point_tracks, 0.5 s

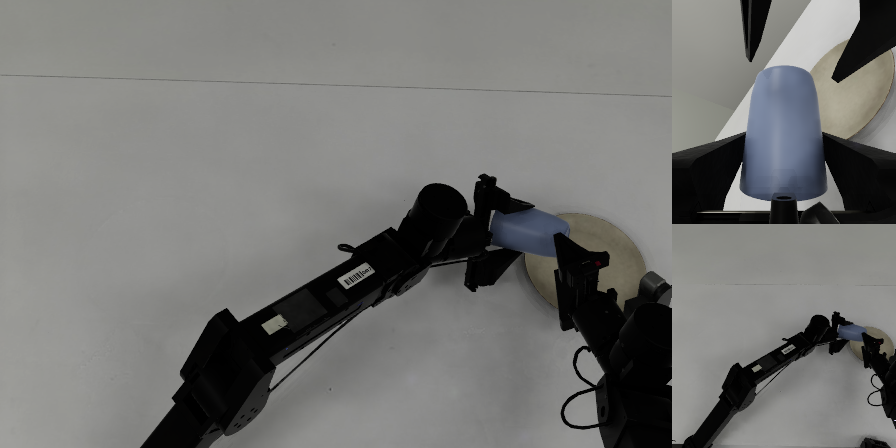R 309 49 852, -24 -72 65, -28 -59 -76, 87. L 270 6 896, 91 -13 40, -5 91 42, 67. Camera 883, 1 -51 -86
0: (605.4, 331.7, 0.774)
1: (560.0, 279.6, 0.892)
2: (559.8, 236.8, 0.812)
10: (453.5, 239.6, 0.849)
11: (517.3, 254.8, 0.914)
12: (528.1, 200.4, 0.878)

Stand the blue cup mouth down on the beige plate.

0: (591.9, 303.4, 0.799)
1: (548.9, 254.7, 0.916)
2: (549.0, 211.6, 0.833)
10: (453.5, 239.6, 0.849)
11: (519.7, 242.6, 0.906)
12: (525.5, 213.4, 0.886)
